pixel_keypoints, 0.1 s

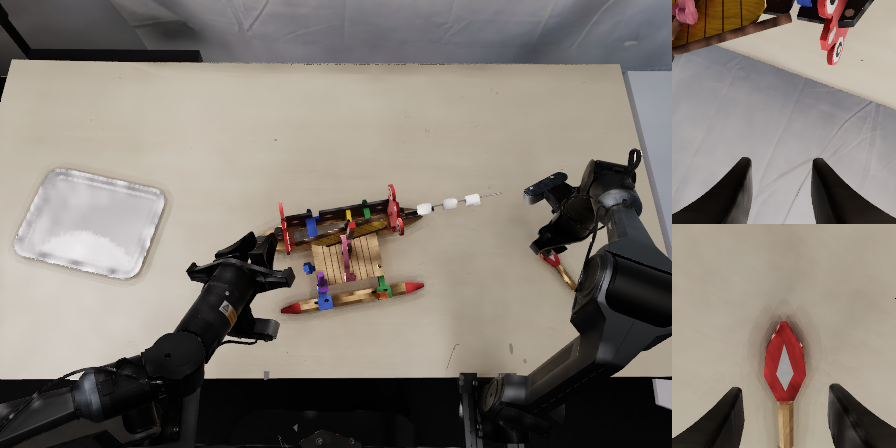R 421 36 930, 7 47 88, 86 -48 19, 45. L -112 29 729, 32 -62 72, -92 -1 40, 29. Camera 933, 2 -34 -94

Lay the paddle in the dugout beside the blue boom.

R744482498706541498734515499 L387616500413528499438529501
